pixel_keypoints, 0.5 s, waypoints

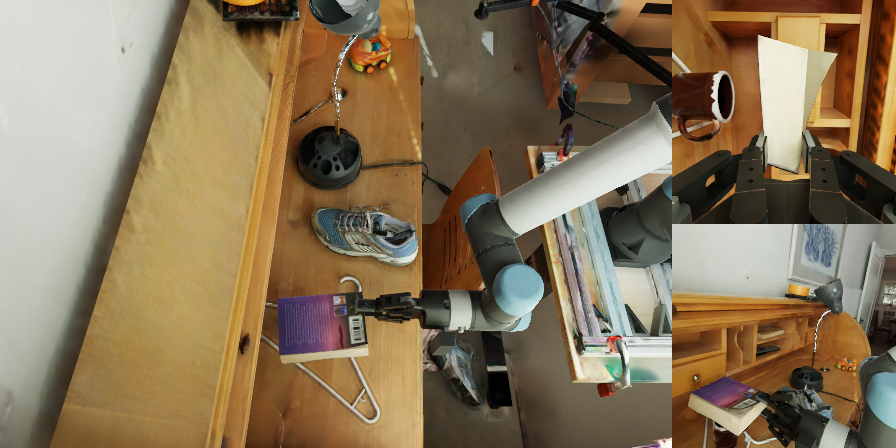R 54 160 898, -100 -2 2, -1 -44 -90, 28. Camera 1049, 1 -44 -90

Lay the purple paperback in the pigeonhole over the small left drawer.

R594648414526636407527631433
